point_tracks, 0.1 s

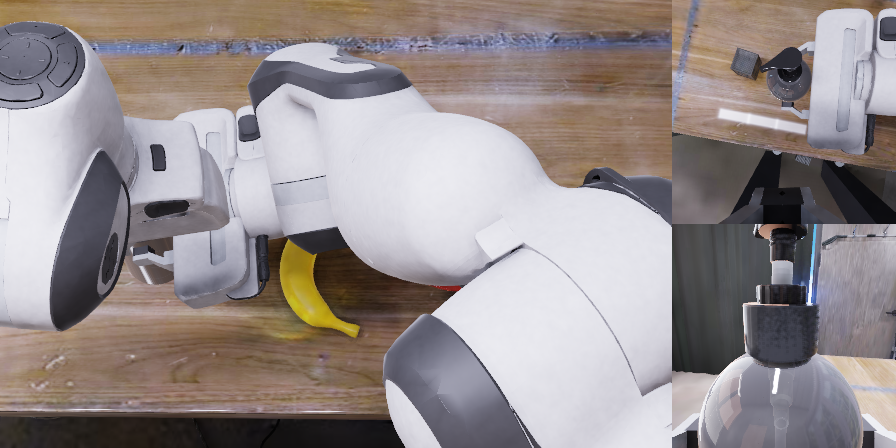R -192 -6 1075, -96 17 21, -8 -92 39, 67. L -185 17 879, -2 39 92, 99 -15 8, 0. Camera 1140, 0 -41 -91
0: (257.9, 196.2, 1.050)
1: (145.3, 257.9, 1.058)
2: (144.2, 178.6, 1.092)
10: (81.4, 182.4, 0.768)
11: (122.9, 243.1, 0.880)
12: (98.5, 246.8, 0.878)

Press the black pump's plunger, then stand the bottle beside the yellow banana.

0: (302.9, 197.1, 1.033)
1: (186.3, 236.2, 1.050)
2: (187.4, 193.1, 1.069)
10: (133.2, 152.1, 0.776)
11: (170.0, 217.7, 0.886)
12: (146.3, 223.6, 0.884)
